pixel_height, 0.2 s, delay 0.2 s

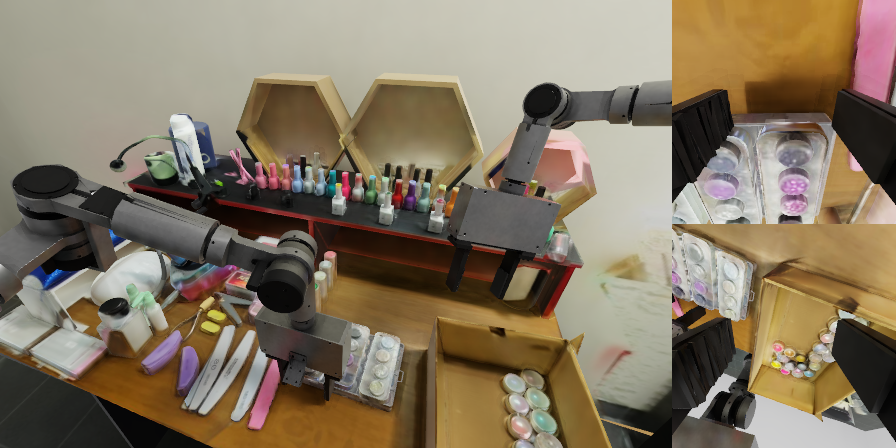R 237 379 401, -20 95 -25, 98 21 0, 72. L -51 543 329, 0 100 1, -94 -1 34, 72. Base. Camera 580, 0 54 84, 100 0 0

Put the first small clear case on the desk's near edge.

R476285201500500500499 L313370037500500500500 B500500500
